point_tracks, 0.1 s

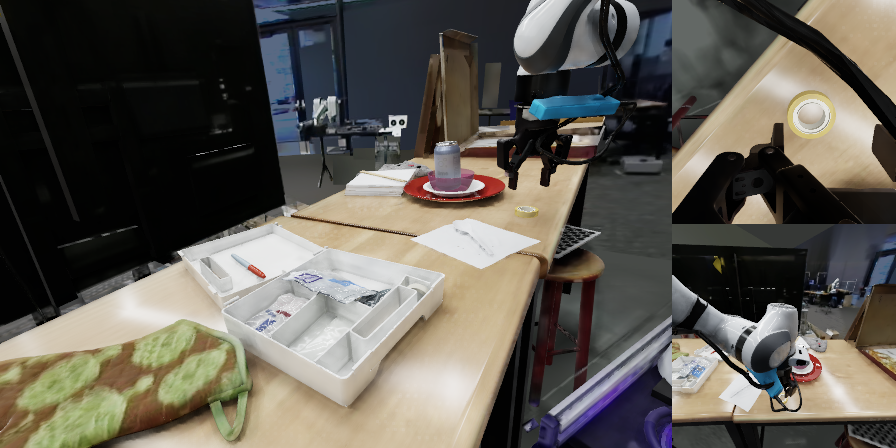R 400 -82 730, 8 93 36, -99 10 -5, 66. Camera 286, -10 -93 -35
0: (536.5, 124.8, 0.686)
1: (548.7, 182.5, 0.732)
2: (508.8, 186.4, 0.728)

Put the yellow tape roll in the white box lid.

0: (535.9, 125.3, 0.693)
1: (550.0, 182.2, 0.736)
2: (510.0, 186.8, 0.733)
